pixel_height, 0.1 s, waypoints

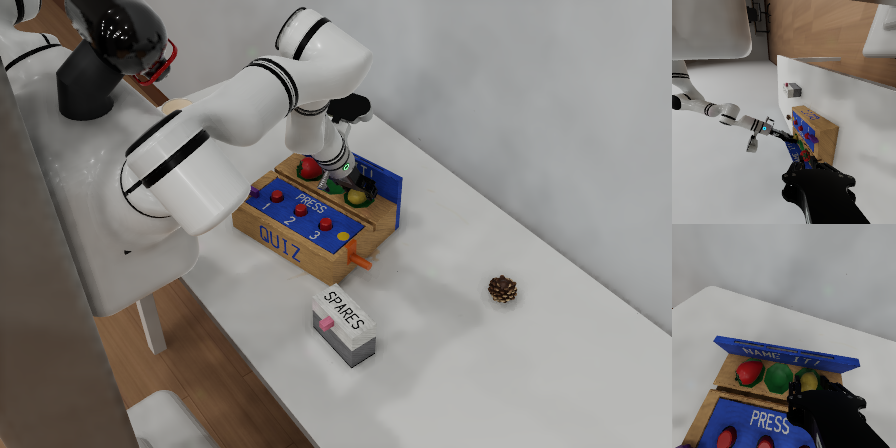R 41 937 1057, 27 85 46, 87 0 -50, 42. L -279 869 1106, 94 23 -26, -18 96 23, 17. Camera 1032, 0 70 72, 100 0 0

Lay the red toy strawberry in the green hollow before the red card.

R359190095500500500501 L186145162500500500501
